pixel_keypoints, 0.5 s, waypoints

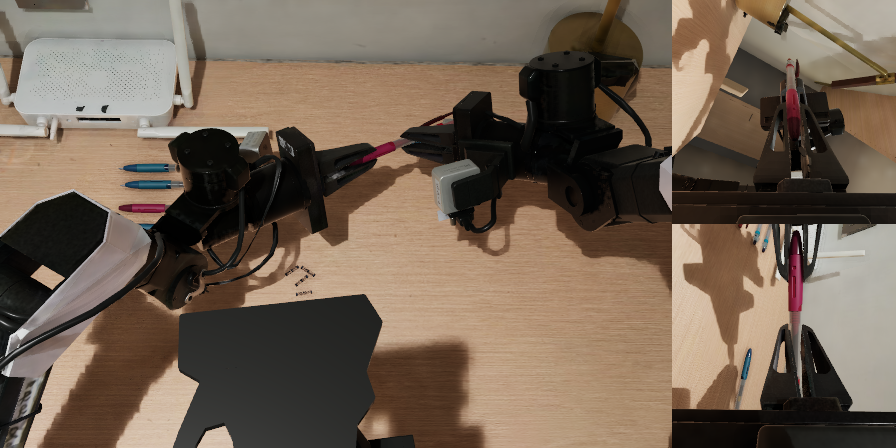R 82 -87 817, -82 -15 56, -18 -86 -49, 8. L 29 -70 807, 87 -38 31, -14 -80 -58, 10. Camera 851, 3 -44 -90

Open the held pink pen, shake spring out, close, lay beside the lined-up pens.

R682393499577390496573364501 L414467495515392500520418488
